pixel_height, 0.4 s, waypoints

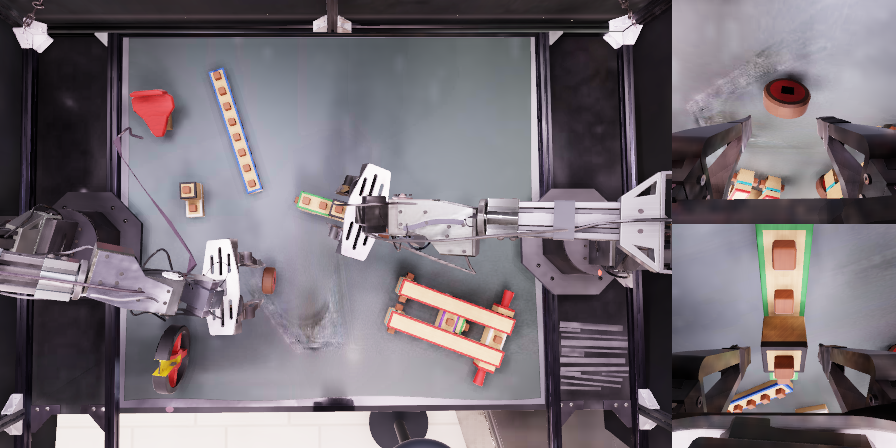R 9 753 58, -36 93 10, -29 0 -96, 53. L -134 763 -74, 35 94 -3, -6 6 100, 54. Camera 846, 1 100 4, 100 -1 0

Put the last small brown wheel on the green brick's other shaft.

R330209045500500500501 L267282050506515501501
